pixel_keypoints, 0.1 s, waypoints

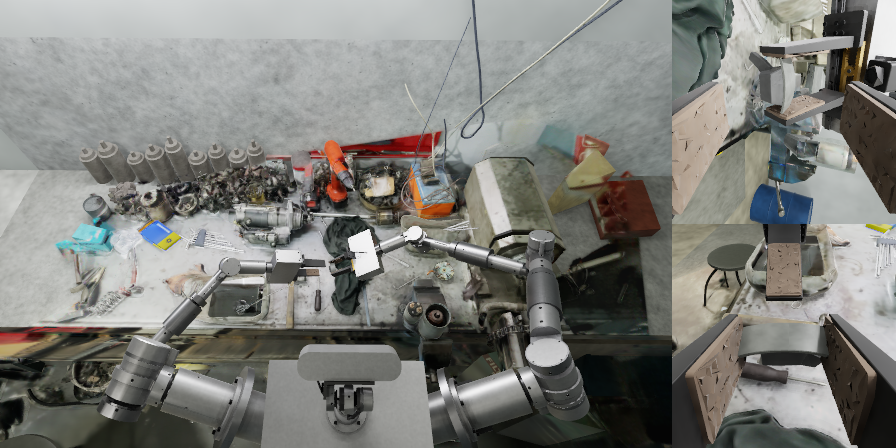R -5 149 1337, -86 40 31, -18 -82 55, 37. L -59 149 1317, 92 6 38, 34 -56 -75, 54. Camera 1373, 0 -56 -83

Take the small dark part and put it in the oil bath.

R530546500499569508498562492 L448565500486559503479573497
